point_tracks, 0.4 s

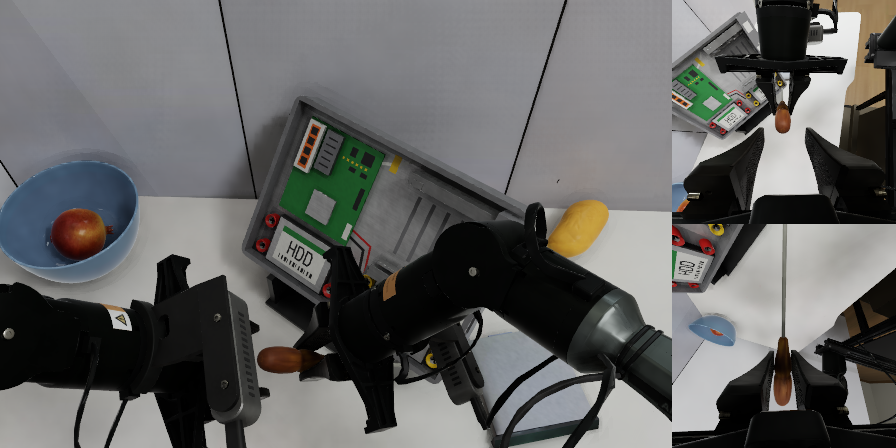R -22 129 579, -59 46 66, 22 88 -42, 20. L -76 119 526, 58 25 78, 21 87 -44, 51. Camera 774, -2 -61 -79
0: (396.0, 314.0, 0.500)
1: (308.7, 339.5, 0.588)
2: (317.4, 380.7, 0.571)
10: (131.0, 349.7, 0.433)
11: (254.3, 402.6, 0.511)
12: (241.9, 322.7, 0.542)

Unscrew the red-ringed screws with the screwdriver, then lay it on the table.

0: (395.9, 313.8, 0.500)
1: (310.8, 349.5, 0.584)
2: (315.2, 370.2, 0.575)
10: (158.0, 346.2, 0.449)
11: (275.4, 396.8, 0.526)
12: (261.6, 318.9, 0.557)
